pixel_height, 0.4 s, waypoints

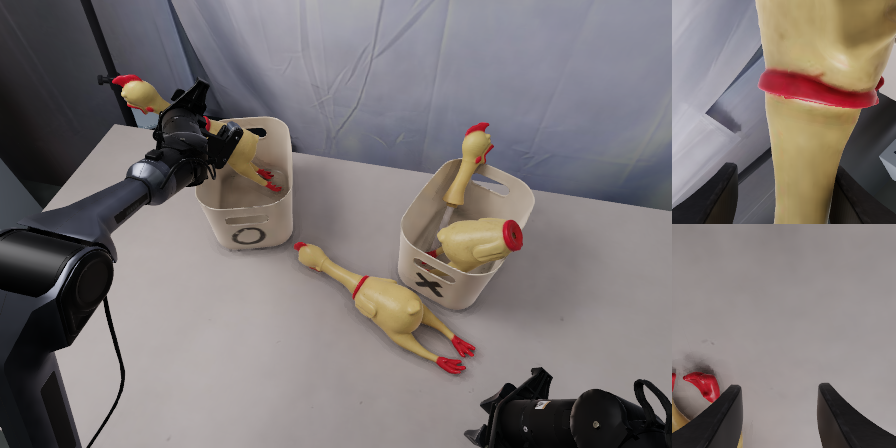R 204 640 149, -28 93 25, -62 2 -78, 40. L -284 490 639, -35 30 89, -56 69 -45, 47. Camera 723, 0 79 61, 100 0 0

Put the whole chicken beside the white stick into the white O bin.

R484424083500500500499 L178113228500500499504
